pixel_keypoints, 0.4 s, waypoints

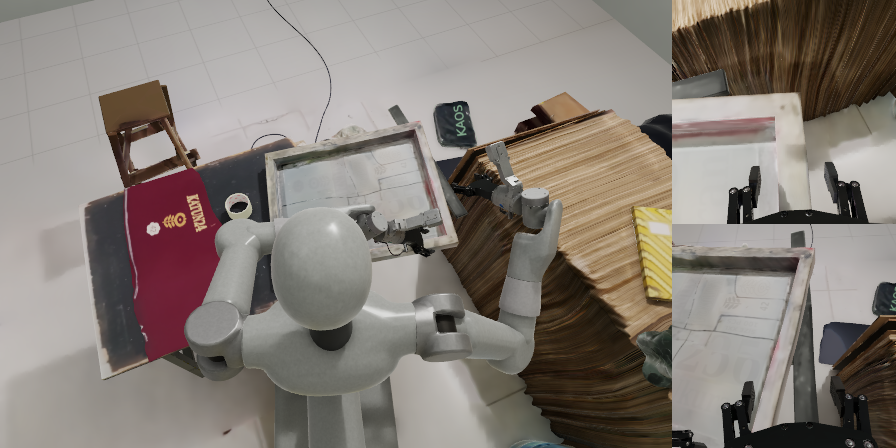R 386 -124 1188, -36 -35 87, 90 -38 22, 71. L 280 53 1245, 75 17 64, 16 90 -42, 61. Camera 1244, 0 -48 -88

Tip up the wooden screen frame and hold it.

L569521522597546522591514519
